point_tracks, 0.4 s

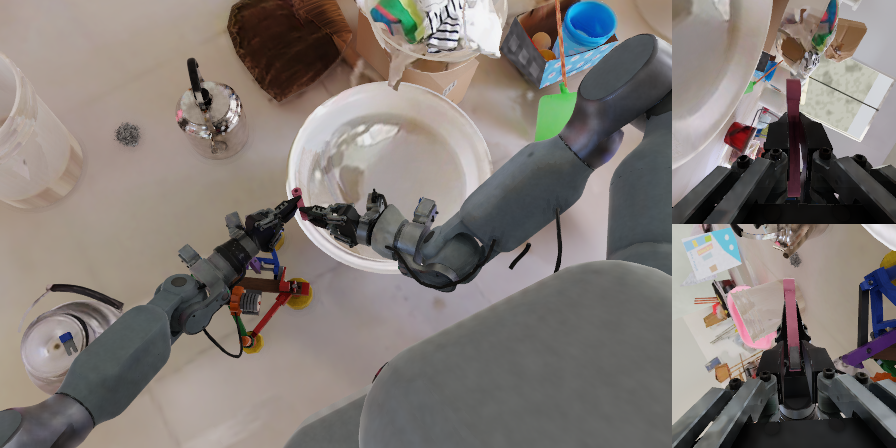R -60 -22 928, -86 -24 45, 20 65 73, 17. L -76 -46 955, 68 -64 36, -21 -64 -74, 9. Camera 1198, 0 -31 -95
0: (359.7, 228.0, 0.874)
1: (302.8, 206.4, 0.914)
2: (307.5, 219.0, 0.941)
10: (252.9, 239.7, 0.912)
11: (295.8, 195.9, 0.944)
12: (299.6, 205.5, 0.965)

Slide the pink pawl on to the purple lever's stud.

0: (364.6, 229.4, 0.868)
1: (306.9, 207.3, 0.908)
2: (311.9, 220.7, 0.936)
10: (252.9, 239.7, 0.912)
11: (296.4, 197.3, 0.948)
12: (299.1, 204.1, 0.962)
